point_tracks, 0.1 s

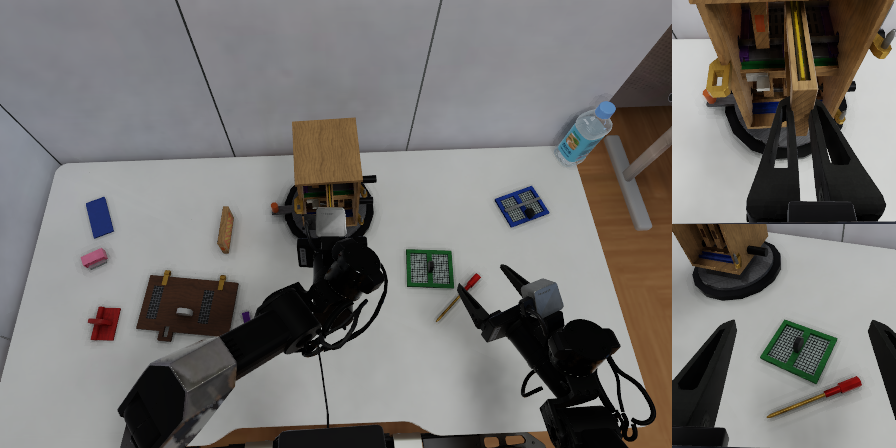R 241 93 729, -43 -67 60, 90 -34 27, 83. L -8 -4 767, -2 -67 74, 100 -3 0, 12. Camera 879, -1 -42 -91
0: (537.9, 343.6, 0.657)
1: (459.2, 293.8, 0.715)
2: (511.2, 269.8, 0.742)
10: (332.6, 275.3, 0.678)
11: (340.8, 221.4, 0.767)
12: (322.0, 222.0, 0.767)

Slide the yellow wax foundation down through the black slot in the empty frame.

0: (537.9, 343.6, 0.657)
1: (459.0, 293.9, 0.715)
2: (511.4, 269.7, 0.743)
10: (332.1, 272.5, 0.684)
11: (336.7, 219.2, 0.772)
12: (324.9, 219.6, 0.772)
